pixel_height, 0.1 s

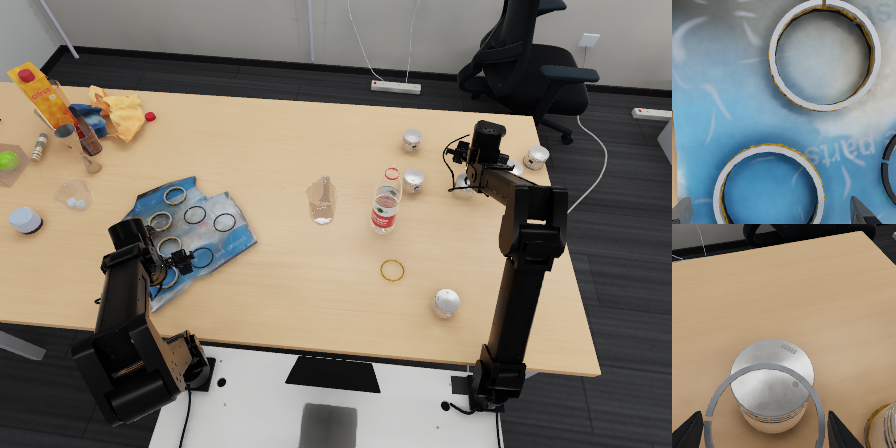R 404 796 743, 35 51 79, 92 -2 -39, 57. L -400 828 388, -20 91 37, 89 0 46, 72. Camera 867, 1 84 54, 100 -1 0

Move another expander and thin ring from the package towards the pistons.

R482152071501503500489 L163275034500500500501
